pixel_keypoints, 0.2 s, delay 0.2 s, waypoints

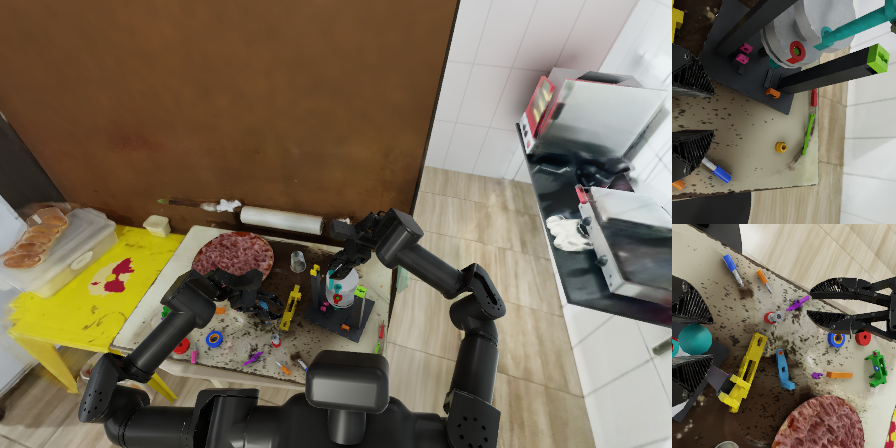R -9 157 1033, -56 63 54, -18 -73 66, 26. L -192 281 1036, 65 51 57, -5 78 -63, 28. Camera 1207, 2 -68 -73

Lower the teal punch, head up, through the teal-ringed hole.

R522536507503572517501565501 L412608500440642497443617503
